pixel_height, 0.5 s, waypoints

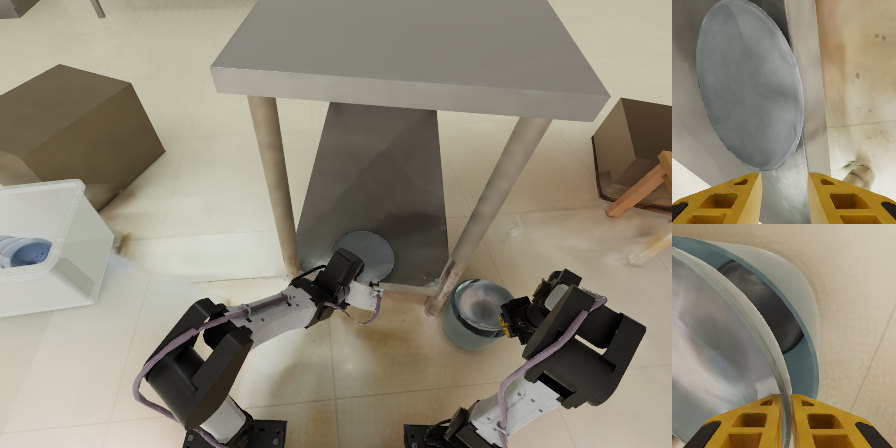R 444 851 334, -5 98 21, 23 21 -95, 3. L 31 762 415, 28 74 61, -23 67 -71, 22. Camera 1036, 0 79 62, 100 0 0

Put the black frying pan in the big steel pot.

R504335166491502500497 L347281274500500500499
